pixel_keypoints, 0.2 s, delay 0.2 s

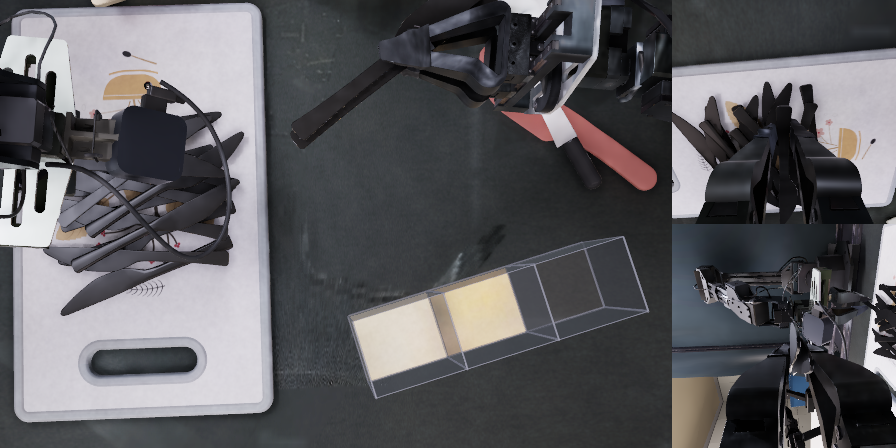R 38 -111 498, -99 -12 -1, -2 7 100, 6. L -234 -52 653, -4 7 100, 4 -100 7, 10. Camera 709, 2 -7 -100

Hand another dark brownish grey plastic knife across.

R743278500561236507557250494 L209292319262331355271378355
